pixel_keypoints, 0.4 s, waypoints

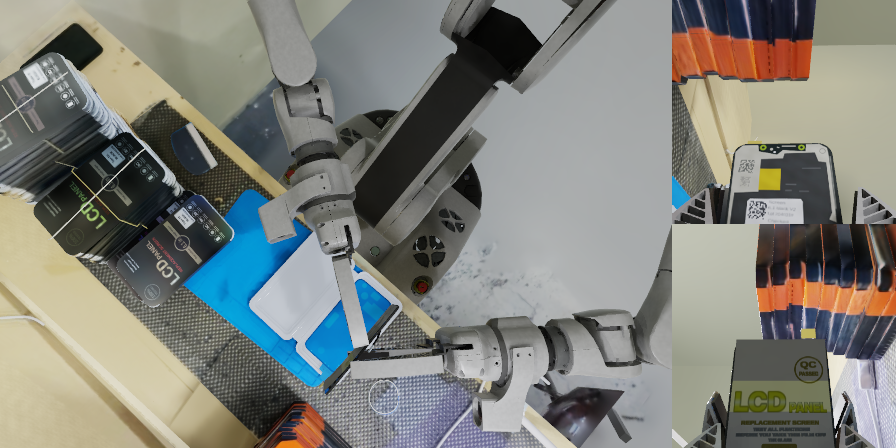R 28 146 548, 23 96 -17, 0 17 98, 66. L 31 185 540, -100 7 -2, 1 -18 -98, 83. Base. Camera 702, 0 -17 -99

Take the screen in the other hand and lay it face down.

R500533500523666505519657495 L609696500523716495518698503 B500500500
